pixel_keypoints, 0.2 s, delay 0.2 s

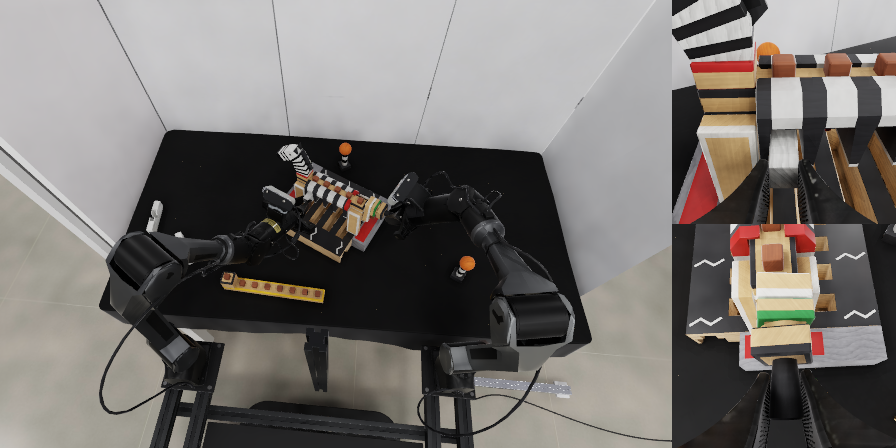R 136 -19 901, -55 8 83, 54 -72 43, 17. L -81 -55 961, 51 -50 70, 84 48 -27, 15. Camera 922, 2 -50 -87

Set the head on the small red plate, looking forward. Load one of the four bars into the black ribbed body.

R594480500555492504558484496 L441503491472468495466463490
